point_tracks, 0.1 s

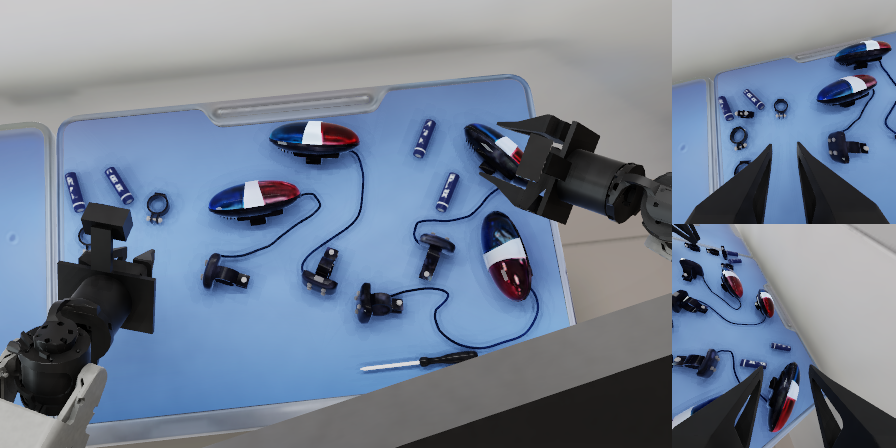R 182 -80 930, -73 -32 61, 34 -94 -9, 55. L -225 38 940, 14 -44 89, 98 18 -7, 29. Camera 964, 0 -30 -95
0: (598.3, 183.8, 0.857)
1: (487.4, 183.9, 0.933)
2: (511.4, 120.1, 0.926)
10: (93.8, 315.0, 0.834)
11: (157.2, 261.8, 0.938)
12: (114.9, 253.9, 0.942)

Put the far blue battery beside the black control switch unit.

0: (614.4, 192.0, 0.852)
1: (501.9, 190.1, 0.929)
2: (527.6, 125.8, 0.921)
10: (111.9, 305.5, 0.830)
11: (174.0, 253.0, 0.935)
12: (131.1, 244.9, 0.938)
